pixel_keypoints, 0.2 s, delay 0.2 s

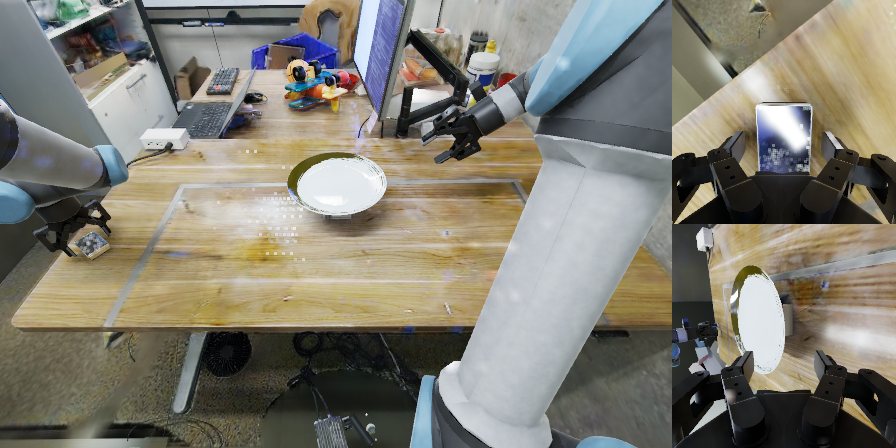R 237 -181 766, -76 45 46, 65 52 56, 60. L -621 46 795, 0 69 72, 59 -58 55, 75. Camera 628, -1 -69 -72

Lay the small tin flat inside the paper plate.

R644345500588371497605406503 L225476501266517487245537515
